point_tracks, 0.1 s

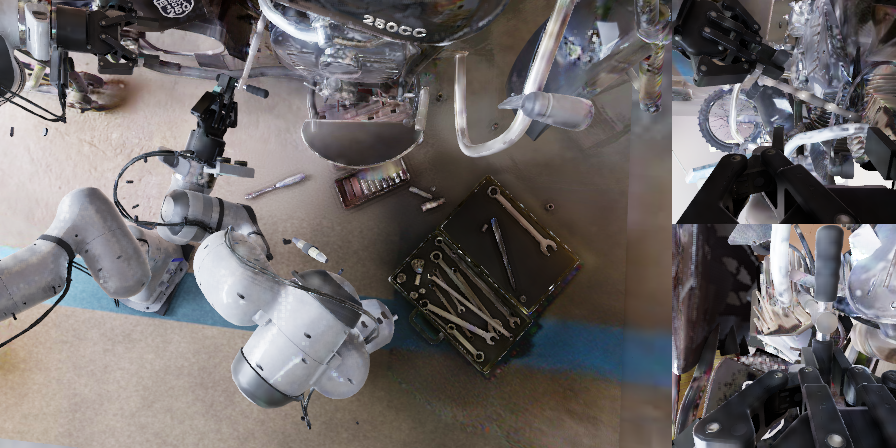R -219 -287 1083, 37 -92 -16, 36 -1 93, 19. L -335 -339 991, 90 0 43, -7 -99 14, 68. Camera 1447, 0 -14 -99
0: (208.4, 137.9, 1.102)
1: (222.8, 79.9, 1.065)
2: (233.3, 84.4, 1.101)
10: (83.9, 31.4, 0.939)
11: (155.0, 19.4, 0.997)
12: (155.9, 63.9, 0.985)

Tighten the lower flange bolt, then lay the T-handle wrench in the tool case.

0: (211.3, 135.3, 1.095)
1: (230.9, 79.1, 1.065)
2: (234.2, 80.5, 1.085)
10: (84.0, 31.5, 0.939)
11: (155.0, 19.3, 0.998)
12: (156.0, 64.1, 0.985)
